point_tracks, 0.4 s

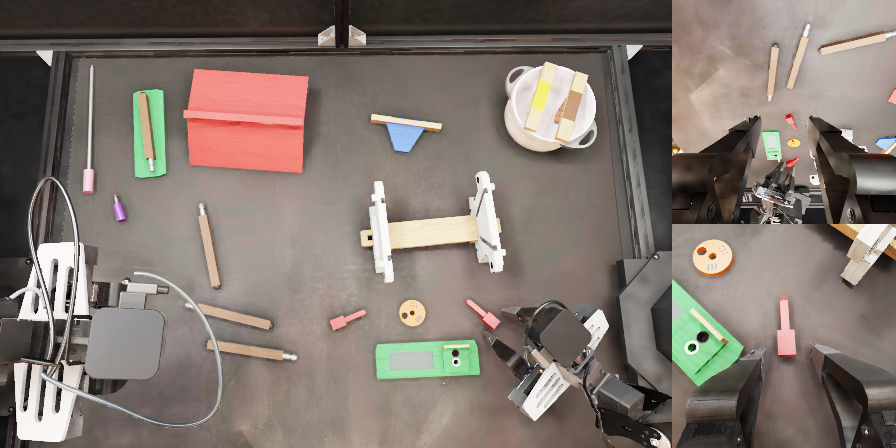R 222 137 670, -52 -32 79, 67 -73 15, 33. L -197 108 484, 32 20 93, 0 -98 21, 35. Camera 705, -1 -20 -98
0: (580.8, 374.8, 0.575)
1: (487.7, 340.5, 0.666)
2: (512.1, 310.5, 0.674)
10: (23.4, 336.4, 0.372)
11: (137.0, 306.3, 0.489)
12: (132.0, 364.2, 0.478)

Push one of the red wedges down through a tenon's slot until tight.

0: (577.7, 373.7, 0.577)
1: (485.1, 340.2, 0.669)
2: (509.7, 309.8, 0.677)
10: (23.2, 336.4, 0.372)
11: (136.9, 305.5, 0.489)
12: (131.8, 364.9, 0.478)
